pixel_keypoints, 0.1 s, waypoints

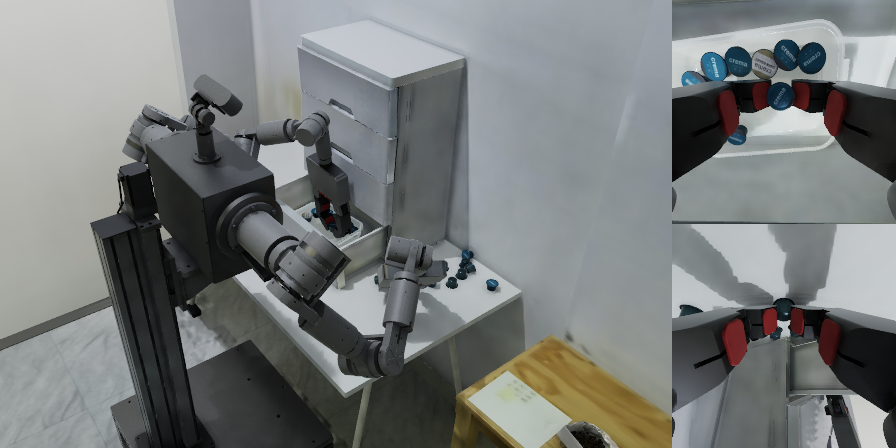R 199 194 2003, -6 25 97, -100 4 -7, 12. L -1 27 2212, 11 76 64, 53 50 -69, 4. Camera 1316, 0 -83 -56

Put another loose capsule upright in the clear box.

R569581497566591497560590498 L496471500502512502500510499
